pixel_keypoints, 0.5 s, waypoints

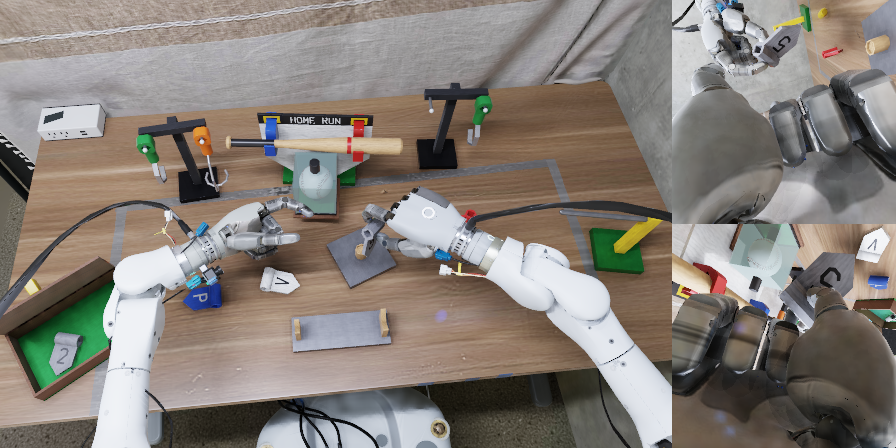R 69 8 922, -48 5 88, 47 86 20, 19, tips -47 -146 237, -45 -174 238, -21 -138 141, 0 -139 138, 20 -145 131. L -62 9 906, 96 23 -17, 27 -53 80, 65, tips -59 123 237, -58 200 237, -21 140 139, 0 142 135, 20 148 127. Camera 1030, 0 -47 -88

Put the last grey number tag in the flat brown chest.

R539491484490506474497518471t500500500 L403484501474488504457529499t500500500i500500500m500500500
